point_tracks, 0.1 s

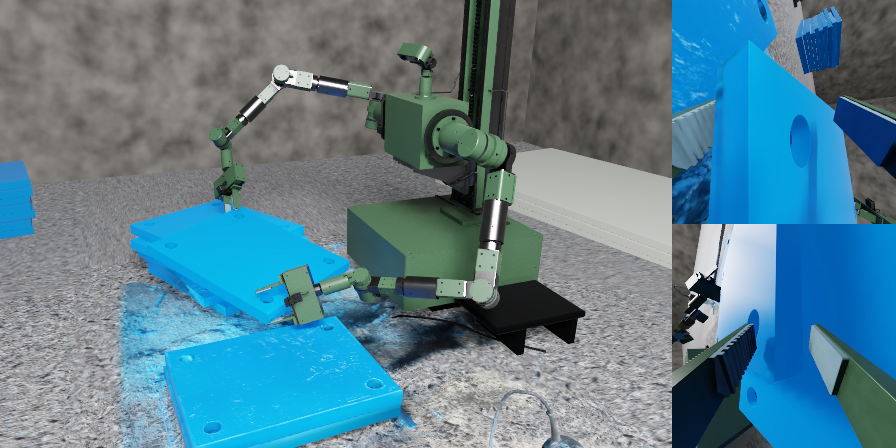R -380 -54 2164, 17 88 -43, -63 43 64, 49. L -199 234 1680, -95 31 10, -32 -95 -7, 86. Camera 965, 0 -94 -34
0: (229.2, 181.2, 2.216)
1: (237.2, 204.9, 2.142)
2: (227.3, 213.4, 2.186)
10: (305.7, 293.7, 1.668)
11: (260.0, 288.7, 1.677)
12: (272.1, 323.6, 1.684)

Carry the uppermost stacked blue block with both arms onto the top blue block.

0: (229.5, 181.7, 2.219)
1: (238.7, 202.2, 2.131)
2: (226.1, 215.0, 2.191)
10: (305.7, 293.8, 1.668)
11: (259.9, 288.8, 1.677)
12: (272.0, 323.8, 1.684)
